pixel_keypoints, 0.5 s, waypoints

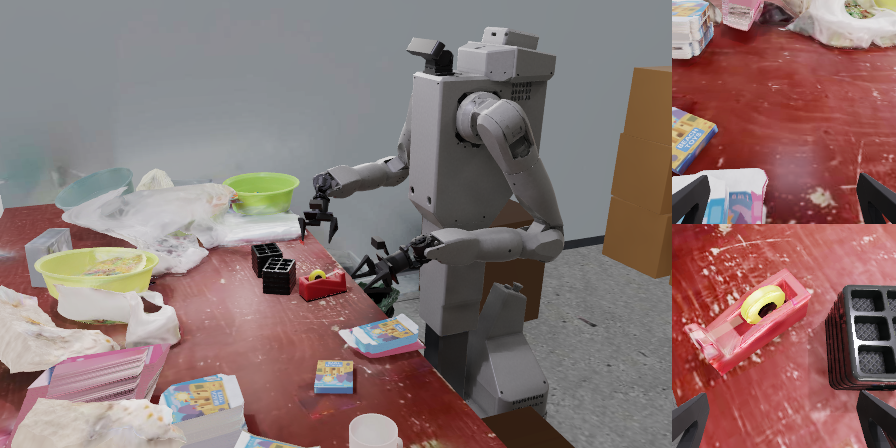R -68 51 2097, -10 90 -42, -99 -5 13, 89. L 72 166 1739, -87 45 -18, -35 -33 88, 89. Camera 920, 0 -94 -34

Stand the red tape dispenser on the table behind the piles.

R473475478493522503466528479 L561558500
